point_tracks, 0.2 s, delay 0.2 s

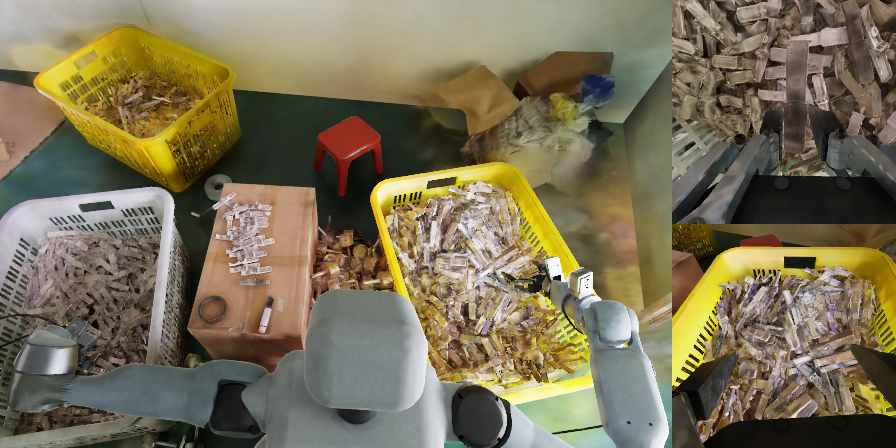R 511 121 1136, -26 -31 91, 94 -28 18, 101. L -779 449 1259, -20 50 84, 93 37 1, 23. Camera 1205, 0 -57 -82
0: (548.5, 285.8, 1.027)
1: (498.1, 273.2, 1.126)
2: (535.2, 260.5, 1.147)
10: (73.9, 359.3, 1.158)
11: (93.4, 370.1, 1.259)
12: (80.7, 365.1, 1.258)

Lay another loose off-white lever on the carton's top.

10: (66.1, 344.8, 1.087)
11: (84.8, 356.0, 1.188)
12: (79.1, 352.8, 1.189)
